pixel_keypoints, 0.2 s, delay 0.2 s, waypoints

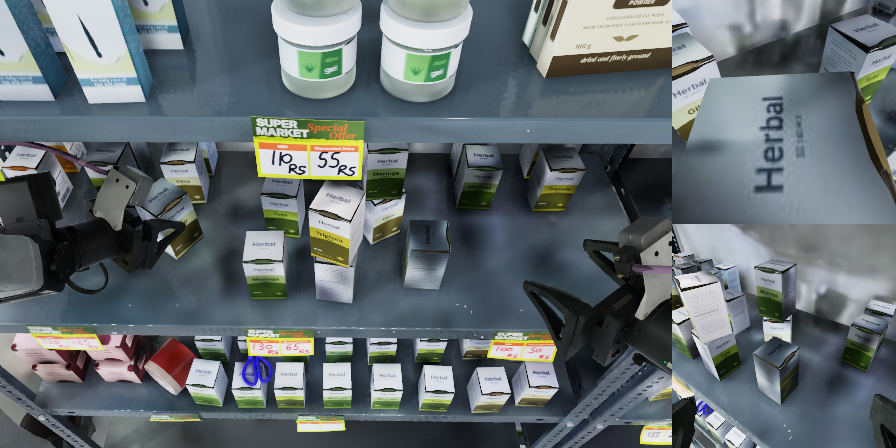R 245 49 542, -55 -48 68, 83 -43 36, 90. L -252 -7 741, 56 -27 78, 79 45 -41, 54. Camera 672, 0 -63 -77

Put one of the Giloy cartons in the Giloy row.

R840675497693604499761534499 L247533556339520540317486538
